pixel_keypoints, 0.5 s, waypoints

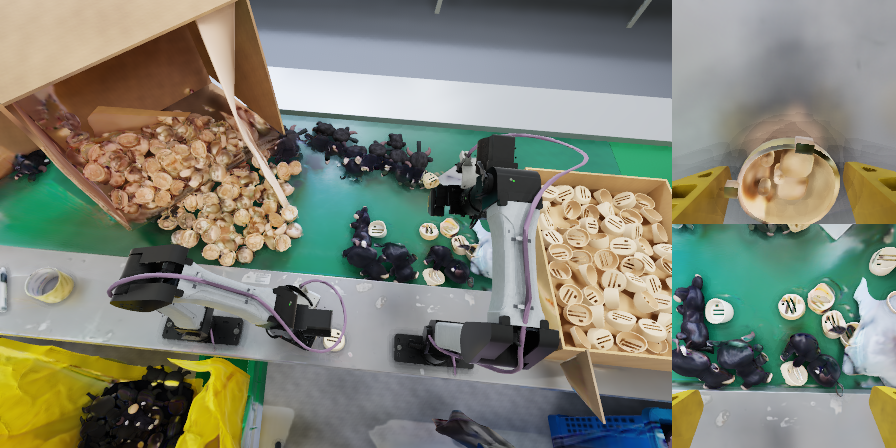R 280 -39 786, 1 8 100, 100 5 -1, 94. L -105 278 891, 1 42 91, 91 38 -19, 64. Camera 939, 2 -48 -88

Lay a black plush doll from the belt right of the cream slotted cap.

R574475621544487603585494601 L443626411468651422436626426
